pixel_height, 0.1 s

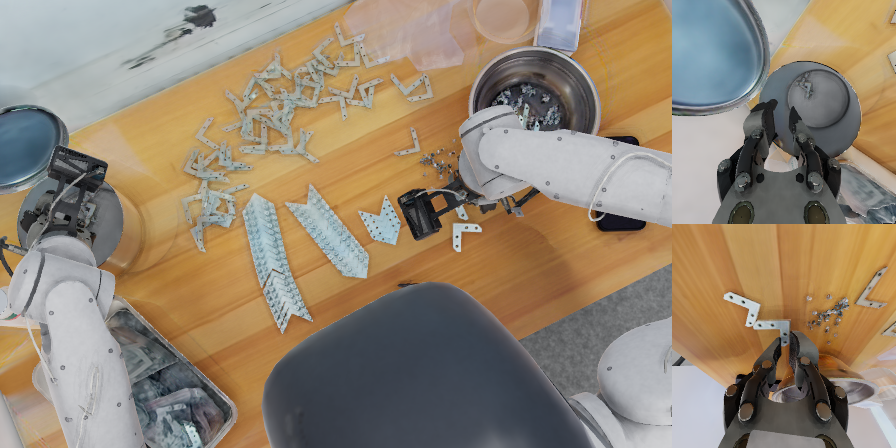R 204 1245 256, 0 100 1, -40 0 92, 10. L -384 1142 202, -31 80 52, 85 48 -23, 14. Camera 1285, 0 99 16, 100 0 0

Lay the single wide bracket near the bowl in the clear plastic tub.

R466190043499501502490 L063214144502501497506
